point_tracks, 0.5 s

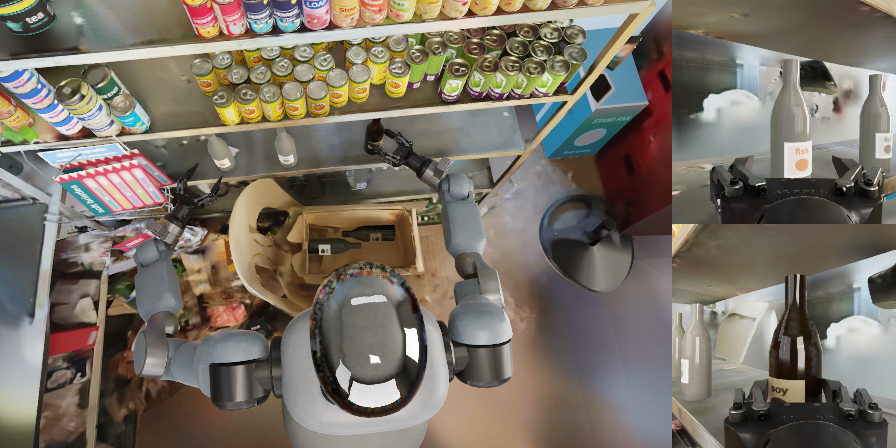R 118 -271 1327, -82 -56 12, 57 -78 25, 57. L -384 -160 1307, 50 -85 20, 87 47 -17, 86. Camera 951, -2 -31 -95
0: (407.2, 157.1, 1.312)
1: (367.5, 145.2, 1.317)
2: (381.3, 126.9, 1.336)
10: (187.0, 204.2, 1.283)
11: (223.9, 179.0, 1.298)
12: (195.1, 163.2, 1.316)

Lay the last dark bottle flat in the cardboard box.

0: (406.7, 157.0, 1.312)
1: (370.7, 140.2, 1.321)
2: (377.0, 131.7, 1.330)
10: (186.9, 204.1, 1.283)
11: (223.7, 178.9, 1.298)
12: (195.1, 163.2, 1.316)
